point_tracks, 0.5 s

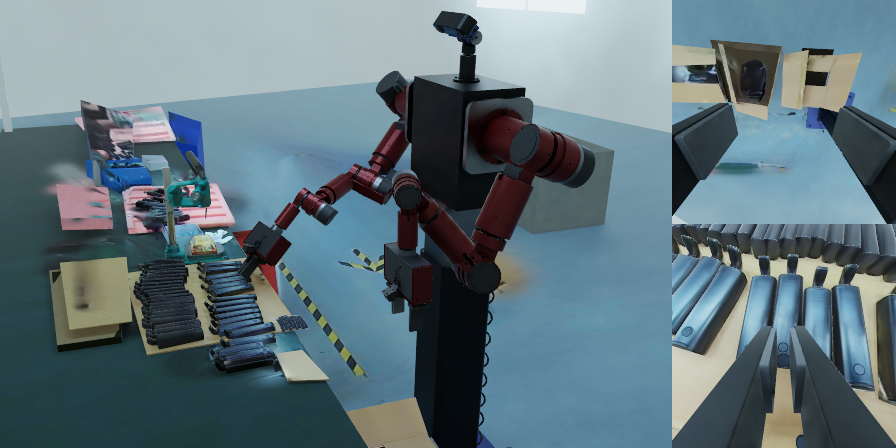R -265 139 2028, -60 79 -11, -53 -29 80, 9. L 155 201 1532, 2 94 34, -34 -31 89, 78. Camera 879, 0 -94 -34
0: (270.0, 238.9, 2.041)
1: (246.9, 273.5, 2.017)
2: (242.7, 270.1, 2.040)
10: (407.3, 265.3, 1.491)
11: (397.3, 306.4, 1.576)
12: (416.5, 325.6, 1.489)

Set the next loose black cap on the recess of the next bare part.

0: (266.4, 242.4, 2.037)
1: (242.9, 276.9, 2.014)
2: (239.2, 273.9, 2.034)
